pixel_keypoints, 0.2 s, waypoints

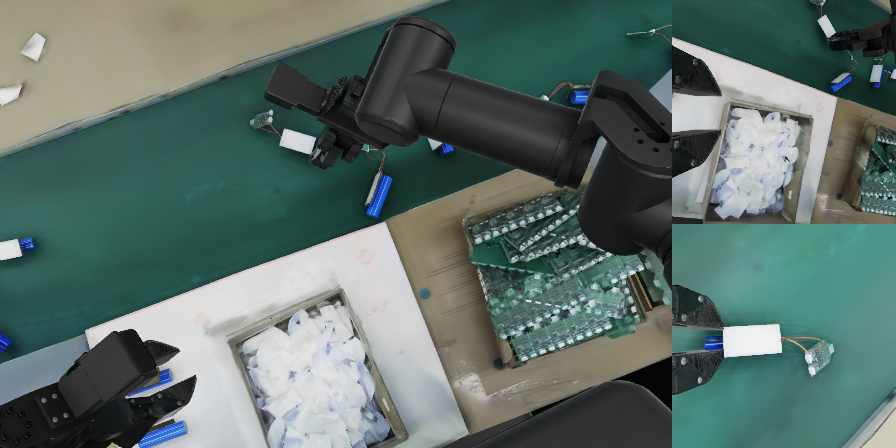R -21 -120 1070, -28 12 95, 36 -90 22, 20. L -176 161 751, 41 -7 91, 57 80 -19, 33. Camera 1030, 0 -24 -97

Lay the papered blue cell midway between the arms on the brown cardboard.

R510340472482383476489359474 L261772500354753500327687501
